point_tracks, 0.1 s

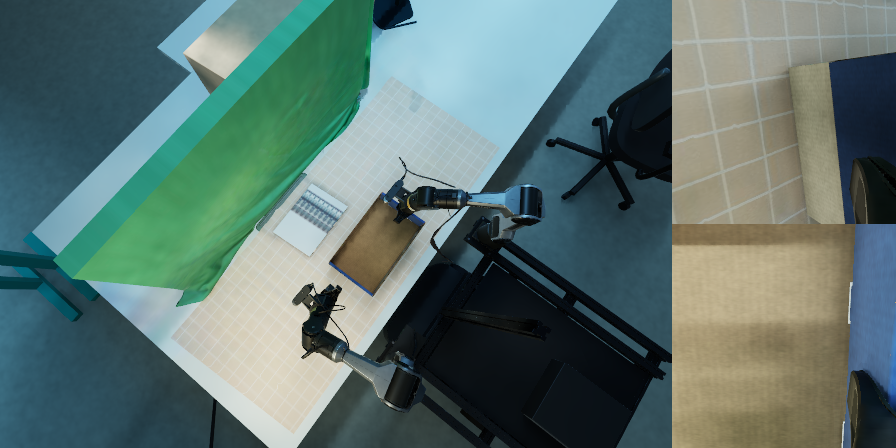R 234 -58 1138, -14 8 99, 60 -78 15, 8. L -19 214 1049, 20 -39 90, 60 -68 -43, 0. Camera 1218, 0 -21 -98
0: (413.8, 202.9, 1.020)
1: (398.8, 211.0, 1.136)
2: (403.3, 204.9, 1.140)
10: (321.2, 311.8, 0.941)
11: (331.9, 286.8, 1.045)
12: (328.4, 290.3, 1.053)

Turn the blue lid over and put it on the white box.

0: (413.1, 203.7, 1.024)
1: (398.7, 210.8, 1.141)
2: (401.9, 206.5, 1.144)
10: (321.2, 311.7, 0.941)
11: (332.0, 286.8, 1.045)
12: (328.4, 290.3, 1.053)
